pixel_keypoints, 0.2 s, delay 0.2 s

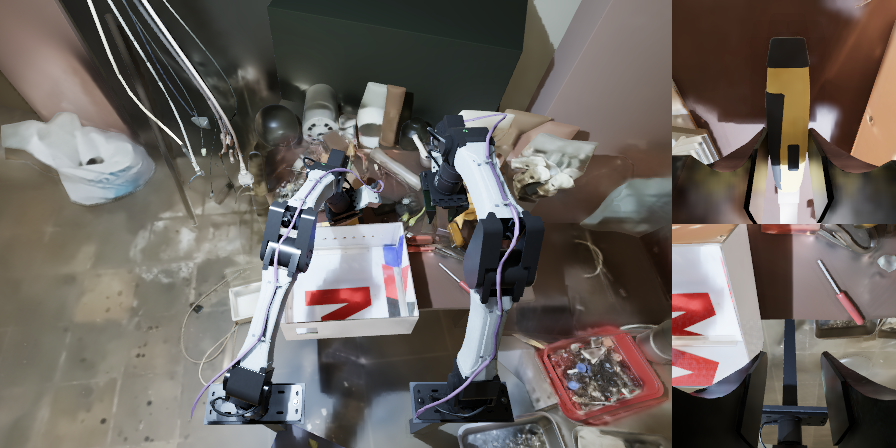R 250 -18 949, 0 42 91, 100 -6 3, 44. L 15 -7 1171, 39 43 82, 16 84 -51, 30. Camera 1030, -1 -53 -85

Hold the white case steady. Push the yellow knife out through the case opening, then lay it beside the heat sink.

R616452500589490500617488500 L488476522508518513505491521
